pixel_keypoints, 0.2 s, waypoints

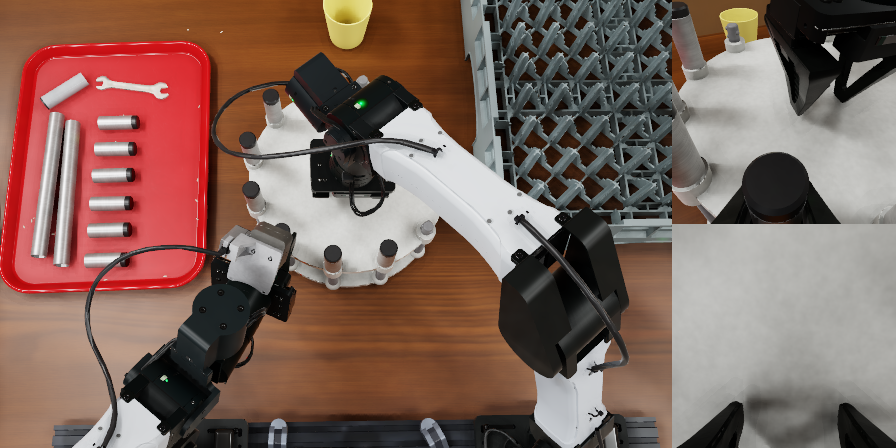R 13 -54 853, -8 20 98, 100 0 8, 47. L -68 19 797, 39 -71 59, 91 39 -13, 22. Camera 915, 0 -30 -95

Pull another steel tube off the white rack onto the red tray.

R520418534489461530540461527 L399625469459514465437500463
